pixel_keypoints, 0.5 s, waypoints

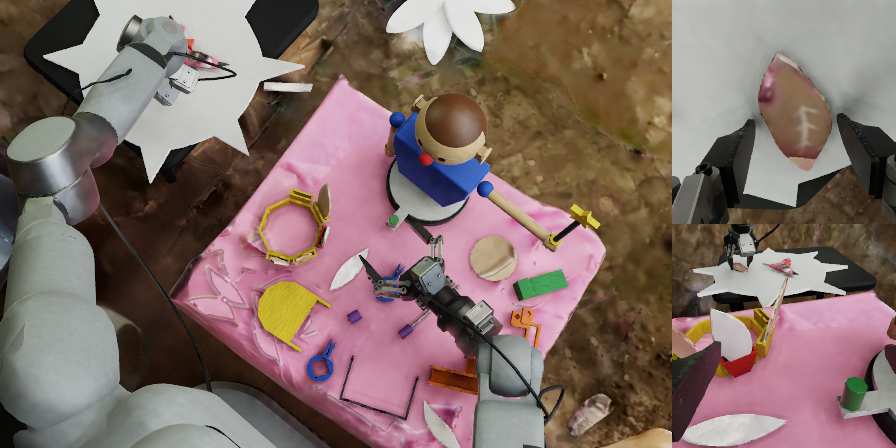R 78 23 1195, -61 -65 45, 78 -61 16, 100. L -424 -274 1425, -46 4 89, -38 89 -24, 52. Camera 1275, 0 -26 -97

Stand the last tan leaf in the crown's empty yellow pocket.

R592593500 L304279498290306502294293494
